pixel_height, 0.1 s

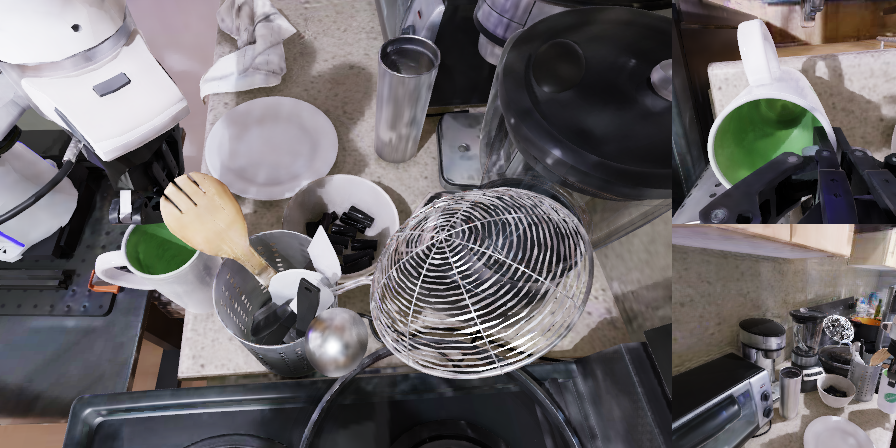R -177 378 220, 1 100 -7, 2 7 100, 6. Camera 546, 0 88 48, 100 1 0

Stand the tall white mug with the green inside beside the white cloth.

R173203181501500501494
